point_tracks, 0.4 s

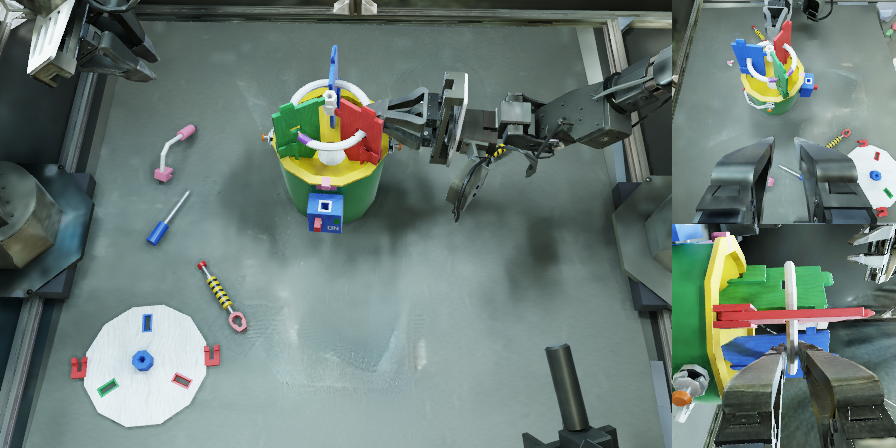R 43 -136 790, -100 -6 6, -3 -42 -91, 8. L -198 -169 673, 65 34 68, -2 90 -44, 17. Camera 836, -1 -44 -90
0: (468.7, 119.1, 0.783)
1: (370.7, 120.1, 0.803)
2: (371.2, 107.2, 0.778)
10: (37.7, -2.9, 0.591)
11: (144.9, 78.1, 0.665)
12: (150.2, 50.1, 0.681)

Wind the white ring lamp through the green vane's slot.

0: (467.6, 108.5, 0.793)
1: (370.8, 115.3, 0.805)
2: (371.2, 105.9, 0.787)
10: (37.5, -2.8, 0.591)
11: (144.8, 78.5, 0.664)
12: (150.3, 49.6, 0.681)
